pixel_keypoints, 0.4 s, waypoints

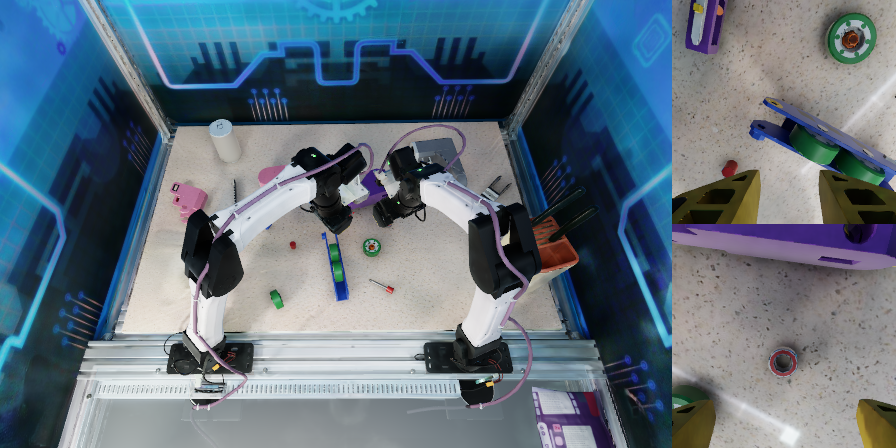R 155 -31 1020, -14 25 96, 87 -44 24, 70. L -4 -5 916, 13 40 91, 64 67 -38, 30. Camera 951, -2 -49 -87

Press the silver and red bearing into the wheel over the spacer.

R570463500542498499571475500 L491463500506509498491486502
